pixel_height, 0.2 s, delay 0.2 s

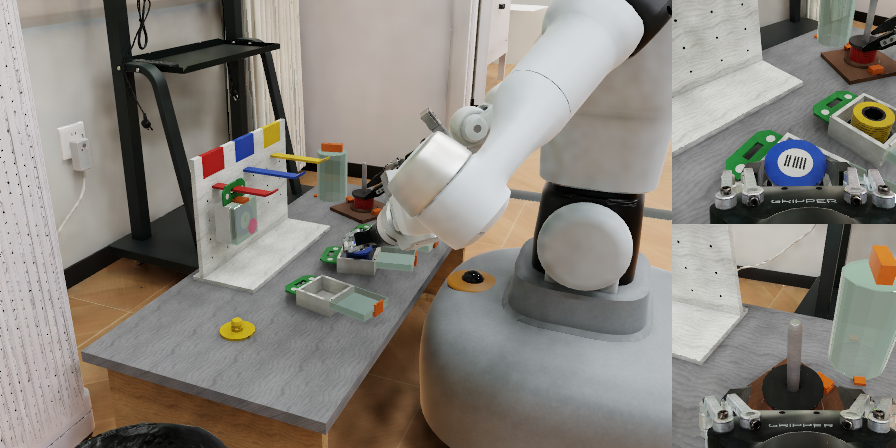R 75 560 1551, -82 57 8, 9 -1 100, 83. L 46 566 1235, -32 57 76, 92 1 38, 59. Camera 877, 0 38 92, 100 0 0

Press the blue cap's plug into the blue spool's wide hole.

R365192315500500500497 L359248309499500499489
